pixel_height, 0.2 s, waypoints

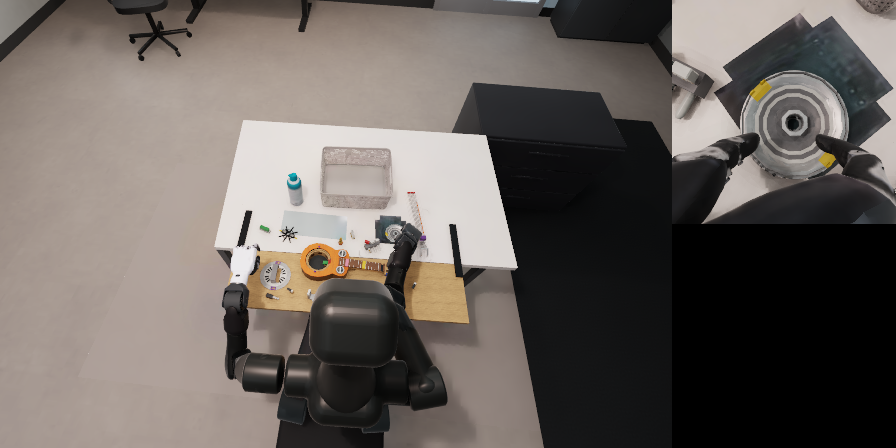R 298 1237 698, -38 86 35, 65 -3 76, 41, tips -17 90 168, -16 152 178, -33 104 137, -39 104 115, -53 104 115. L -269 1108 530, 46 75 47, 8 -57 82, 19, tips 42 111 147, 41 159 145, 50 116 106, 63 116 91, 86 113 82. Camera 1286, 2 86 52, 100 -2 0

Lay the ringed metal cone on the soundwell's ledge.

R398234042499499500506t500501500 L259255178500500500505t500500500i500500500l500500500
